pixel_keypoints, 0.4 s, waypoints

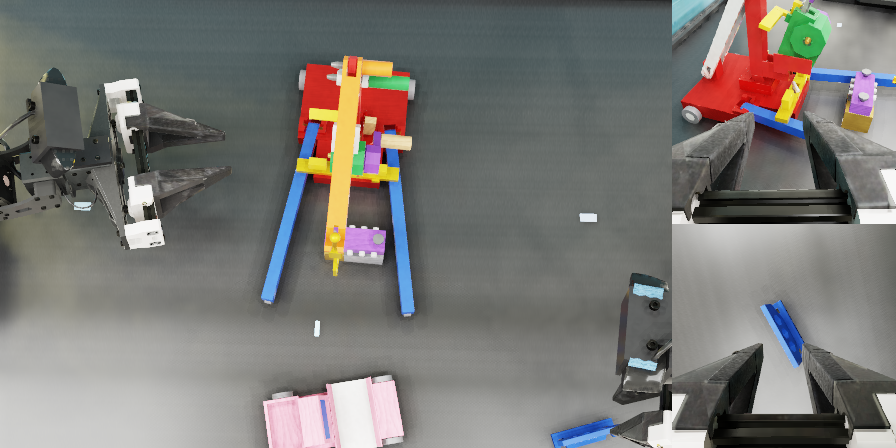R 247 163 662, -41 36 84, 26 -83 49, 26. L -113 -67 726, 97 -16 20, 21 93 -29, 31. Camera 780, -1 -27 -96

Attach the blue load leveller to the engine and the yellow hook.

R896756533819836528800751517 L251421500386434499377355501
